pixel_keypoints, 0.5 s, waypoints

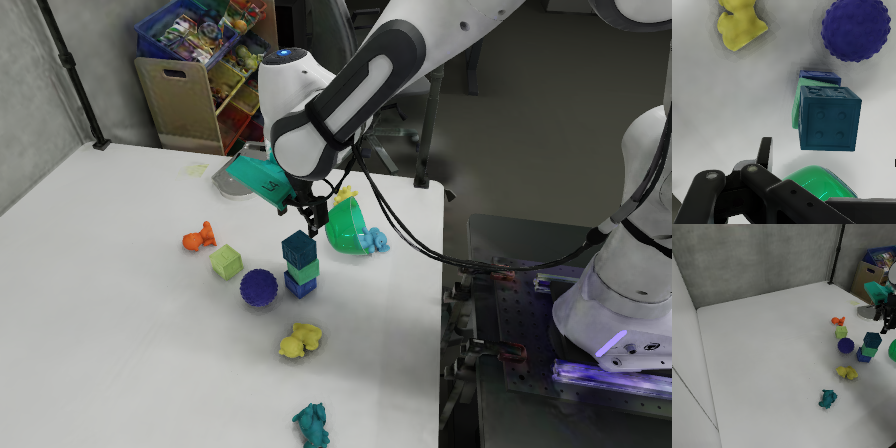R -77 2 853, -1 72 69, -72 -48 50, 88. Camera 813, 0 -72 -70

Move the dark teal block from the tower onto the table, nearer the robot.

R460476580481557575448519571
